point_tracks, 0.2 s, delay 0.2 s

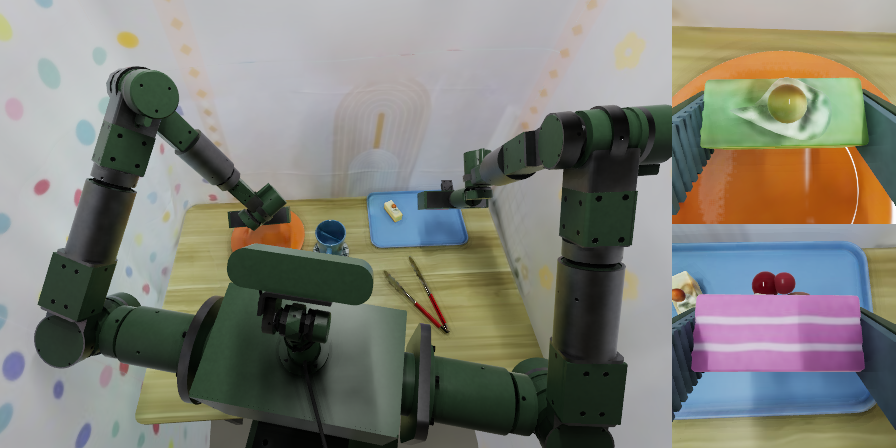R 286 -59 1012, -1 0 100, 100 -2 1, 64. L -206 -26 1068, -6 -6 100, 99 -9 5, 64. Camera 949, 0 -56 -83
0: (452.3, 200.1, 0.892)
1: (423.0, 203.3, 1.011)
2: (452.9, 202.8, 1.012)
10: (260.5, 216.9, 0.949)
11: (280.8, 214.0, 1.071)
12: (252.2, 216.5, 1.066)

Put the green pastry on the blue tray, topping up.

0: (452.0, 199.3, 0.892)
1: (424.8, 202.5, 1.011)
2: (450.7, 201.9, 1.012)
10: (262.6, 212.5, 0.941)
11: (282.9, 210.9, 1.062)
12: (258.1, 211.6, 1.061)
